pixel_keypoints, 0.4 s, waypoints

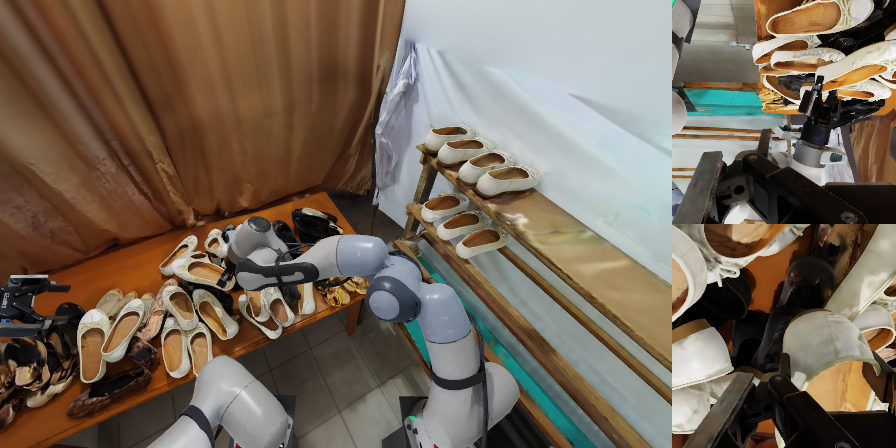R -407 204 1009, -53 60 60, -22 59 -78, 59. L -639 191 655, 59 23 77, -51 -64 58, 88. Camera 1092, 3 -68 -73

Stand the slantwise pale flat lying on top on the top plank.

R402556491394576476389588505 L158619500
